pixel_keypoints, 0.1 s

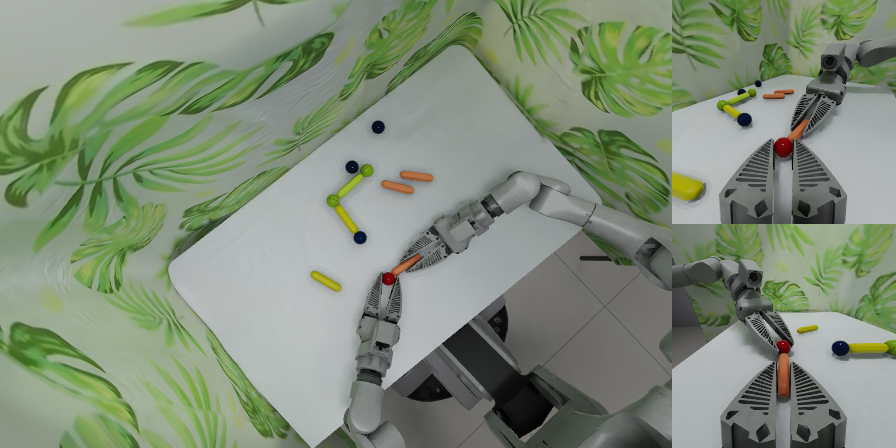R 184 103 1140, -75 57 32, -59 -81 7, 22. L 133 144 1127, 23 -81 54, 96 27 -1, 33. Camera 1160, 0 -7 -100

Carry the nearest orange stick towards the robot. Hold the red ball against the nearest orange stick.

R609520500575567500567553500 L544649500560587500544581500
